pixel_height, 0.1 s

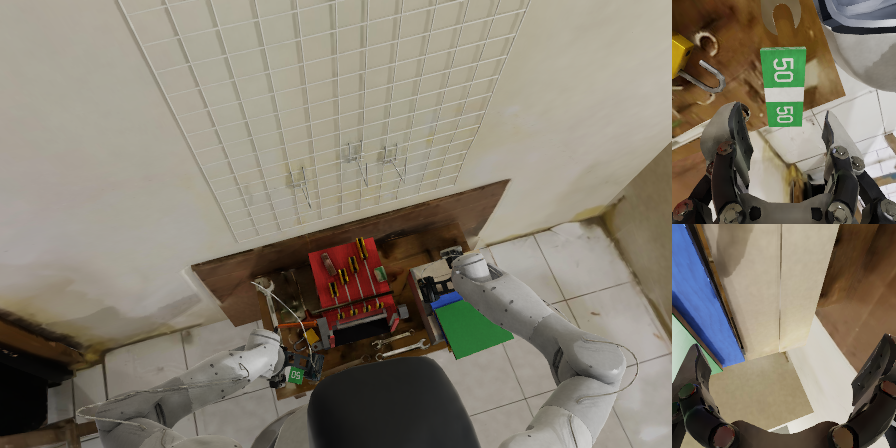R 331 1346 454, 6 93 37, -32 -33 89, 126. L -149 1419 192, 14 99 -3, -18 0 -98, 66. Camera 1481, -1 91 41, 100 1 0

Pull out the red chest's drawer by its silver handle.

R457269161494511509501 L285371061500500500500
